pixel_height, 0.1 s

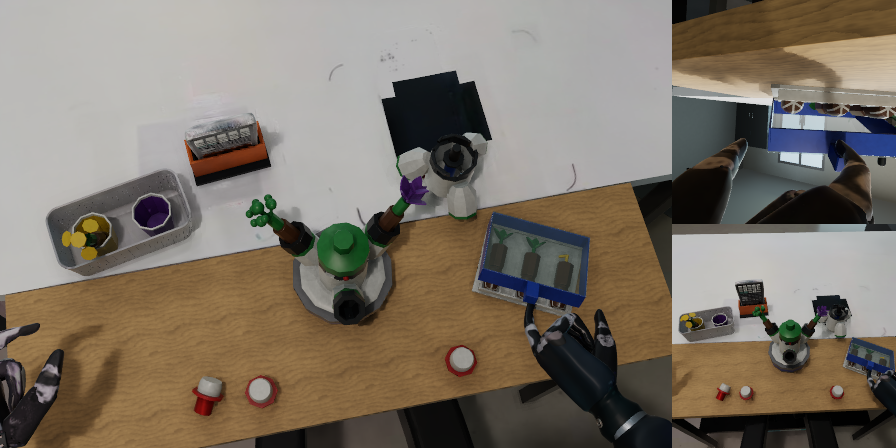R 301 949 231, 24 33 91, -97 6 24, 76, tips 1 79 171, 1 167 178, -12 94 122, -29 102 125, -46 105 121. L -308 789 157, 71 4 71, -64 -38 67, 28, tips -2 106 158, -3 159 162, 11 110 106, 31 106 108, 49 108 108. Camera 1005, 0 94 35, 100 0 0

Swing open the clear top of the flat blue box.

R580287093510499497504t500500500i500499500 L045343216500500500505t500501500i500500500r500500500
